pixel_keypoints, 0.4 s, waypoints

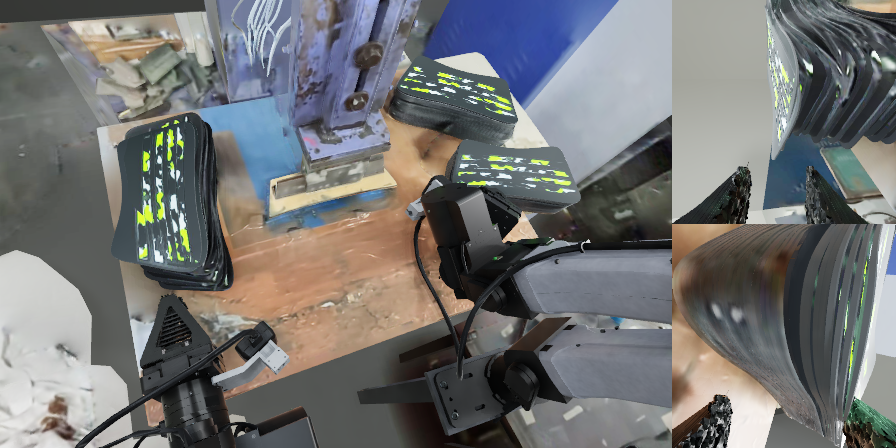R 238 -26 636, 44 -44 78, 37 -71 -60, 56. L -180 96 448, -38 -80 47, -6 53 85, 29. Camera 574, 14 -41 -90

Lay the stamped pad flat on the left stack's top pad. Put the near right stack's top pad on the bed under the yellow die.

R637529494638496491666447491 L335855369317674383300653358
